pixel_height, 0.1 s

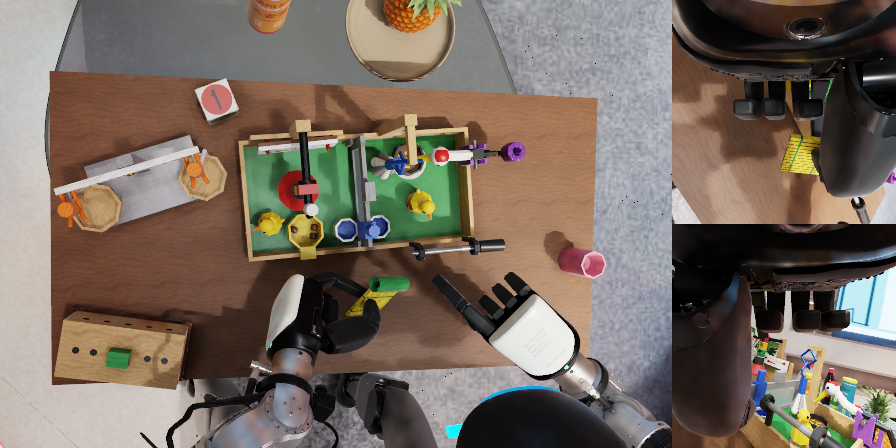R 287 725 -124, -54 63 56, 52 77 -37, 79, tips -31 -49 210, -32 -146 218, -11 -72 124, 12 -75 124, 33 -86 130. L 185 758 -135, 88 44 17, -43 60 68, 4, tips 3 91 194, 4 112 201, 10 76 122, 32 81 120, 54 87 122. Camera 1016, 18 98 -5, 98 -18 0

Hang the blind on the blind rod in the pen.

R460287287497516501468t500490499i502512500m500500500r500500500 L383303263480496487496t500500500m500500500
